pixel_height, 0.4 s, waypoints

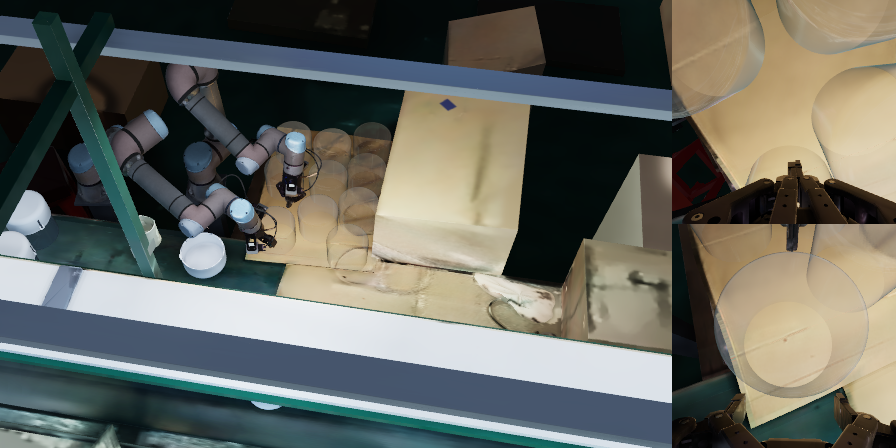R -290 2182 1481, 13 97 23, 86 1 -51, 87. L -190 2169 1647, -13 97 -22, 86 -1 -51, 0. Camera 2299, 0 81 58, 100 0 0

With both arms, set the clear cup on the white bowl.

R264240105 L288209118500500500500
